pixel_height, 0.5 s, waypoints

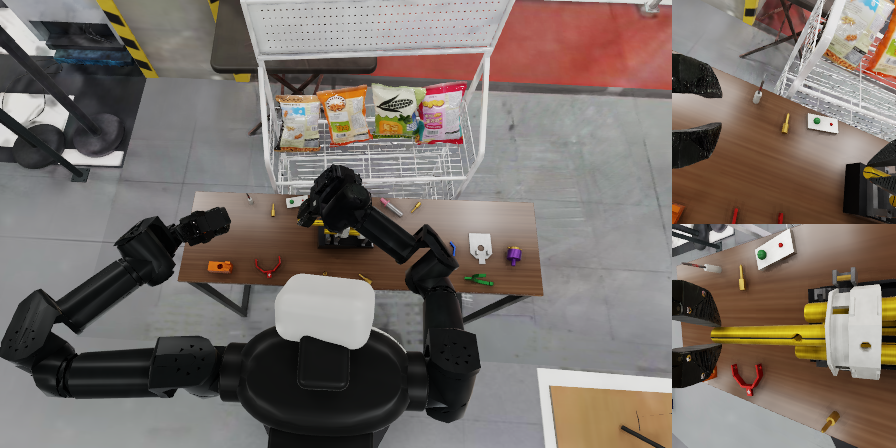R -116 1163 444, -52 84 -13, 5 -13 -99, 18. L -340 1139 439, 24 83 51, 32 42 -85, 25. Camera 1327, -1 94 35, 100 1 0

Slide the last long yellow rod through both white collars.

R304220161500500500482 L225219188500500500501
